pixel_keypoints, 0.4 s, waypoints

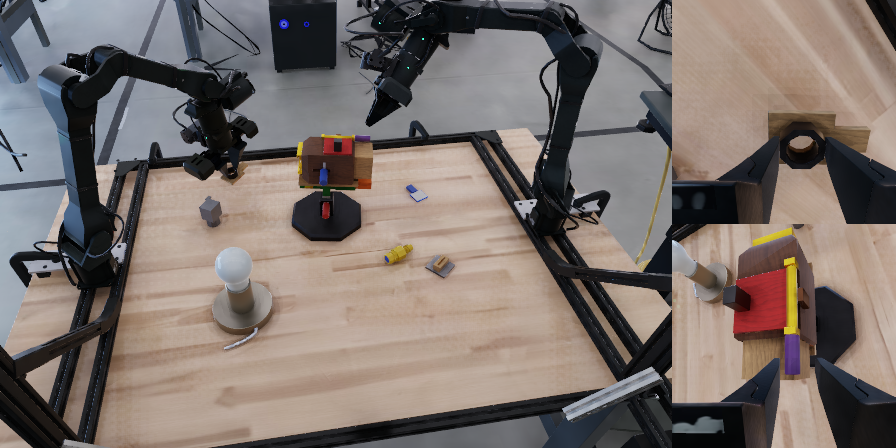R 71 -210 948, -55 78 29, 1 -34 94, 22. L -250 -129 1104, 6 60 80, 57 -68 46, 28. Camera 726, 0 -73 -69

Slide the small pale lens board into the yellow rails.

R570269500536348497534344503 L370389440399423449391431468
